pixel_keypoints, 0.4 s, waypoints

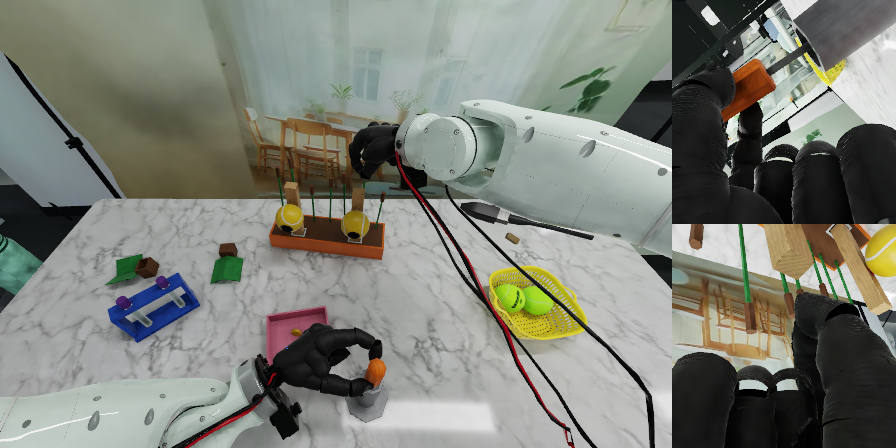R 38 -101 569, -64 55 53, 7 74 -67, 0, tips 19 -139 189, 7 -147 181, -10 -130 105, 7 -131 92, 23 -123 99. L 53 212 400, 92 29 -27, 40 -67 63, 17, tips -17 128 205, -27 161 189, -21 130 100, -12 126 85, 11 123 92. Camera 611, 0 -68 -74

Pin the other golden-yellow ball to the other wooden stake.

R563362500t499500500 L464675519539714506534735534t500500500i500500500l500500500
